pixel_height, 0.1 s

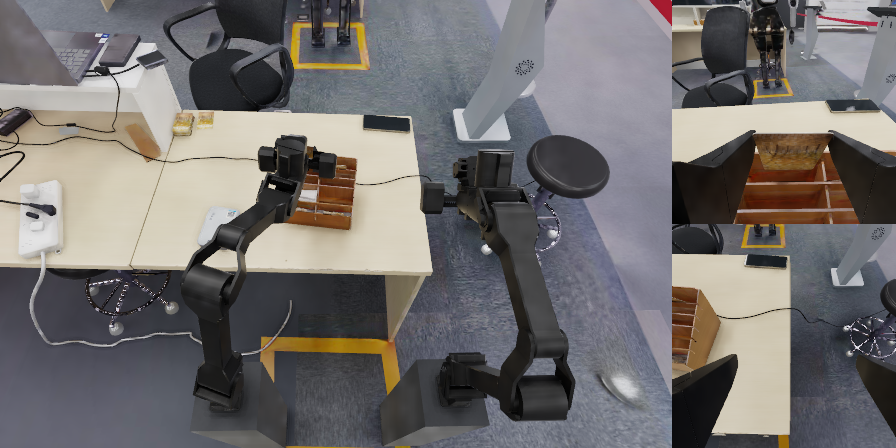R 277 650 508, 0 66 75, 100 0 0, 86. L -67 719 693, 11 29 95, 99 0 -11, 52. Camera 920, 2 84 54, 100 -3 0

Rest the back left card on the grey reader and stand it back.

R457192270 L303152187500500500496
